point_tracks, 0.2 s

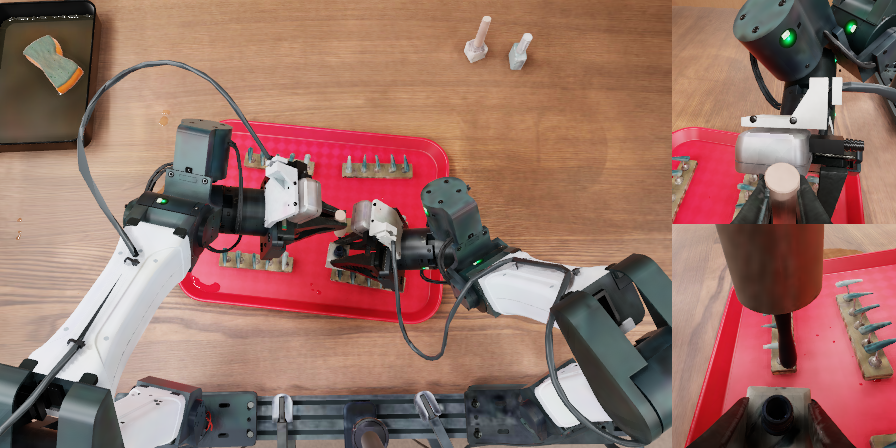R 11 42 833, -91 5 40, 15 -88 45, 27. L -2 -5 733, 94 8 33, 4 94 -35, 13. Camera 891, 0 -29 -96
0: (425.5, 250.6, 0.785)
1: (341.1, 268.7, 0.823)
2: (345.7, 238.7, 0.844)
10: (239.0, 211.9, 0.694)
11: (334.8, 232.2, 0.727)
12: (333.7, 207.8, 0.738)

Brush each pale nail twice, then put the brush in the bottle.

0: (425.5, 250.6, 0.785)
1: (342.5, 260.0, 0.829)
2: (344.5, 247.3, 0.838)
10: (241.6, 217.0, 0.707)
11: (334.7, 233.9, 0.744)
12: (334.2, 219.4, 0.751)
